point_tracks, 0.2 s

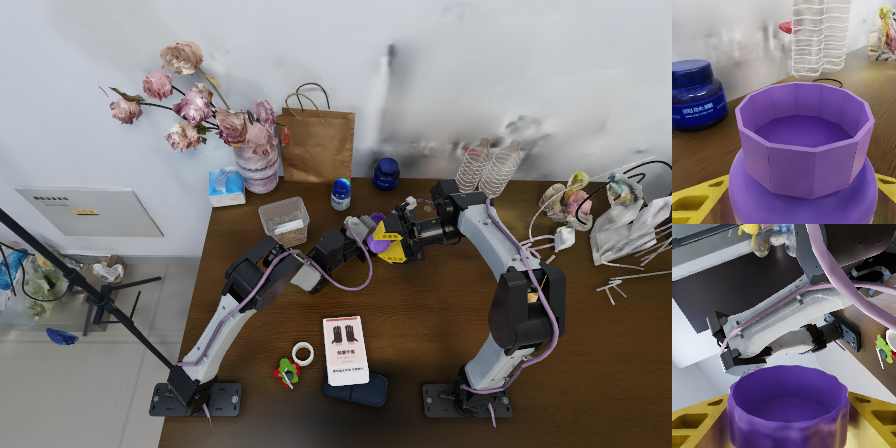R 98 45 847, -96 24 10, 25 72 64, 49. L 110 14 1079, 75 -49 43, 65 64 -40, 58. Camera 977, 3 -54 -84
0: (434.4, 231.1, 0.835)
1: (377.7, 233.2, 0.825)
2: (383.1, 254.7, 0.869)
10: (343.2, 251.2, 1.027)
11: (384.8, 238.0, 1.063)
12: (365.6, 220.0, 1.094)

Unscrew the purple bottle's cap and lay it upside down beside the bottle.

0: (434.2, 231.2, 0.837)
1: (380.1, 243.0, 0.837)
2: (380.6, 245.2, 0.861)
10: (344.7, 254.9, 1.044)
11: (379.4, 235.9, 1.093)
12: (370.0, 227.8, 1.107)
